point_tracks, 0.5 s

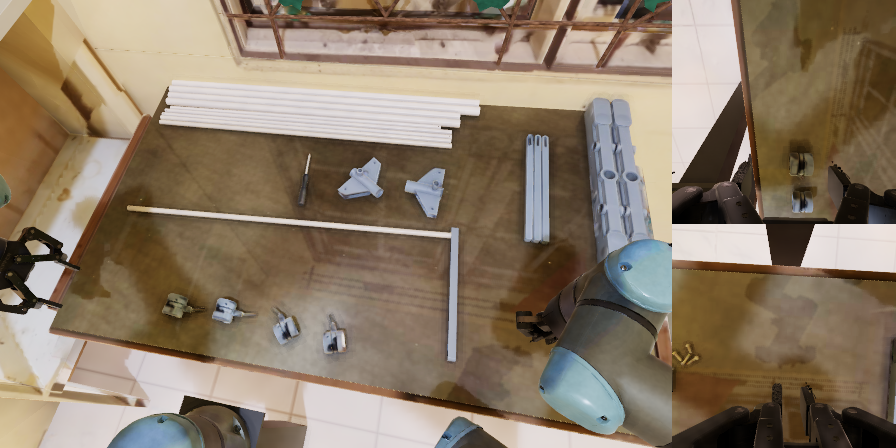R 350 188 680, 9 44 89, -99 -8 14, 17. L -482 110 715, 50 46 73, 21 -89 41, 65. Camera 811, -9 -44 -89
0: (573.6, 318.4, 0.573)
1: (554.6, 336.3, 0.678)
2: (531.1, 333.6, 0.683)
10: (-11.6, 259.2, 0.627)
11: (76.4, 263.6, 0.732)
12: (53.0, 309.2, 0.697)

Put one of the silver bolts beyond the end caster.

0: (671.2, 330.0, 0.572)
1: (637.3, 347.3, 0.675)
2: (612.8, 342.4, 0.682)
10: (-11.5, 259.2, 0.627)
11: (76.5, 263.5, 0.732)
12: (53.0, 309.3, 0.697)
